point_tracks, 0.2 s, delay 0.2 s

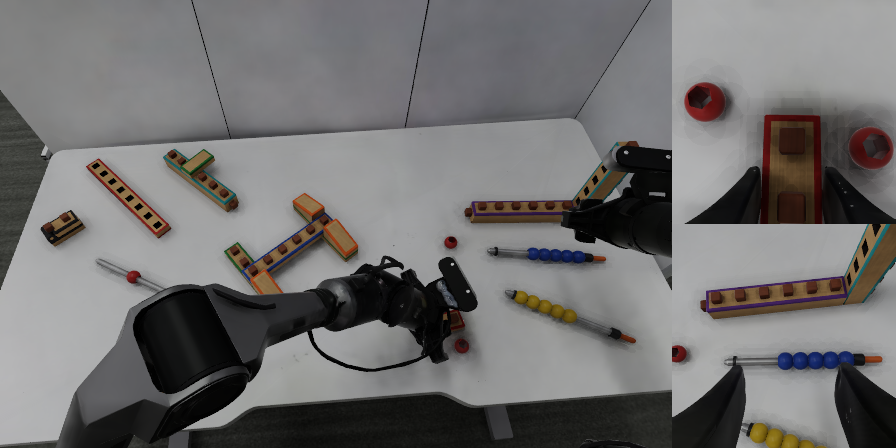R 357 -10 591, 7 -12 99, 100 8 -6, 46. L 169 160 702, 52 34 78, 25 82 -52, 30. Camera 704, -1 -54 -84
0: (651.9, 228.3, 0.472)
1: (569.8, 214.9, 0.593)
2: (618.8, 218.5, 0.589)
10: (410.8, 307.7, 0.608)
11: (444.7, 335.9, 0.689)
12: (433.3, 307.2, 0.715)

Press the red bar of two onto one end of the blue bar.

0: (651.9, 228.3, 0.472)
1: (569.6, 214.9, 0.593)
2: (619.0, 218.6, 0.589)
10: (407.1, 292.3, 0.585)
11: (438.7, 313.8, 0.675)
12: (433.9, 302.2, 0.685)
